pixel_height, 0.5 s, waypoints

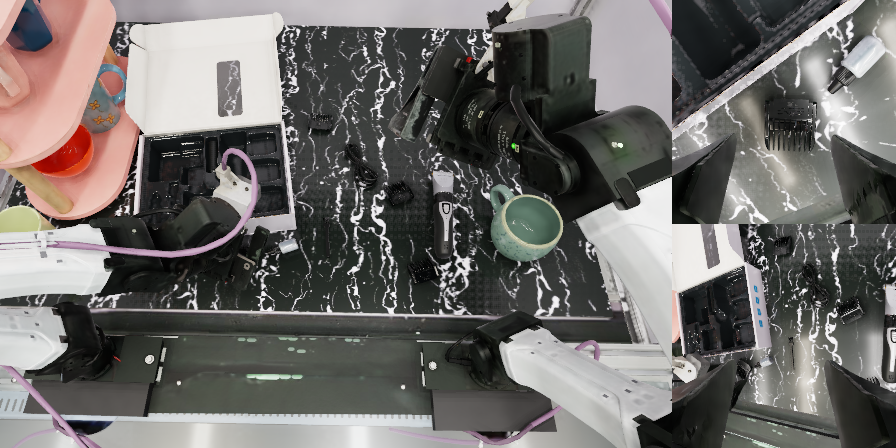R 115 432 349, -30 59 75, 89 46 -1, 71. L -169 679 281, 26 78 57, 89 3 -45, 76. Camera 724, 1 90 45, 100 -1 0

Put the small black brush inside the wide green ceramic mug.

R424129293500500500499 L241260011503504496501
